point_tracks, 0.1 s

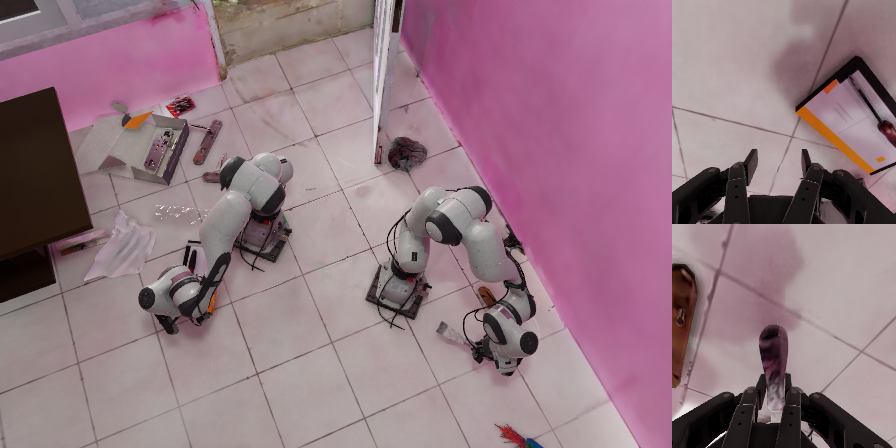R 507 444 2118, -23 24 94, -62 71 -33, 26. L -481 310 2140, 30 23 93, -63 -69 37, 56. Camera 2214, 1 -45 -90
0: (492.6, 345.7, 2.005)
1: (479.9, 342.2, 2.126)
2: (473.0, 352.1, 2.110)
10: (186.5, 305.6, 2.028)
11: (198.4, 301.3, 2.154)
12: (209.7, 316.6, 2.126)

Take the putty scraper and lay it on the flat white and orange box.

0: (487.7, 357.3, 1.981)
1: (471.9, 355.8, 2.097)
2: (468.9, 360.2, 2.090)
10: (191.7, 307.7, 2.022)
11: (205.0, 302.5, 2.146)
12: (214.3, 319.6, 2.118)
